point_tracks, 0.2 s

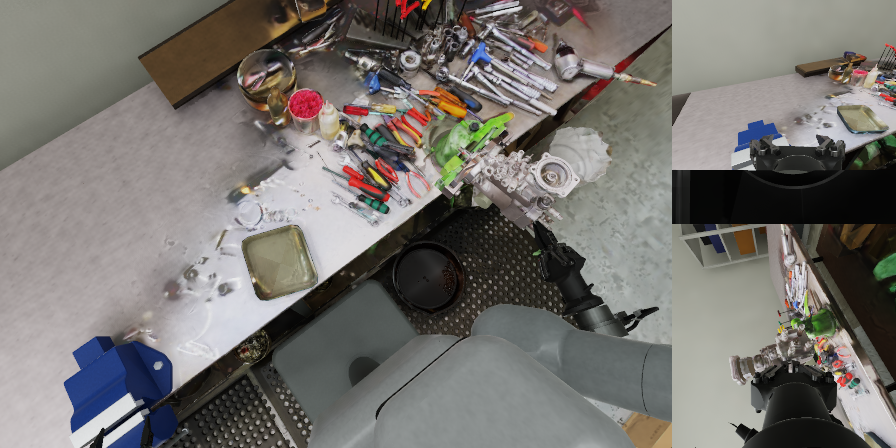R 429 3 842, -27 -86 43, -23 49 84, 9. L -417 398 782, -19 -61 77, 97 -23 6, 89. Camera 1103, 0 -27 -96
0: (566.8, 277.0, 0.790)
1: (541.7, 222.0, 0.830)
2: (532.9, 228.6, 0.854)
10: (110.5, 493.8, 0.690)
11: (153.0, 417.8, 0.785)
12: (97.7, 432.3, 0.779)

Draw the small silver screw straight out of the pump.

0: (562.6, 278.9, 0.801)
1: (540.2, 223.5, 0.833)
2: (534.8, 227.0, 0.851)
